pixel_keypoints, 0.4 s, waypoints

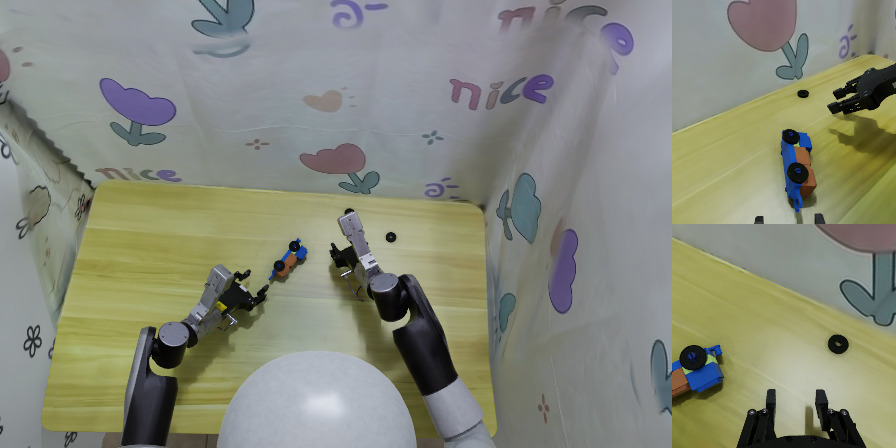R 18 50 1276, -34 -39 86, 90 -41 17, 38. L -191 137 1235, 53 -41 74, 78 58 -24, 49. Camera 1248, 1 -39 -92

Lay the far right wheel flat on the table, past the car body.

R554557520531522523557518519 L337644440386611454357586452
